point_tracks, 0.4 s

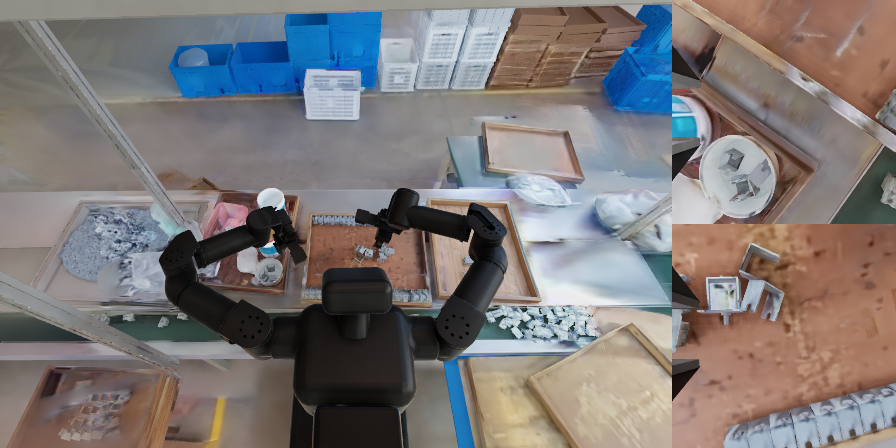R 171 68 1286, -14 43 89, 28 -85 45, 39. L -193 95 1247, -9 45 89, -85 43 -30, 38. Camera 1274, -2 -56 -83
0: (386.5, 228.4, 1.178)
1: (376.5, 247.1, 1.272)
2: (379.7, 234.4, 1.299)
10: (285.2, 235.5, 1.141)
11: (280.3, 251.6, 1.239)
12: (293.5, 244.9, 1.256)

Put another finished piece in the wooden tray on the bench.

0: (379.1, 233.7, 1.172)
1: (371.8, 253.2, 1.264)
2: (374.5, 240.5, 1.291)
10: (285.2, 235.5, 1.141)
11: (280.2, 251.7, 1.239)
12: (293.5, 245.0, 1.256)
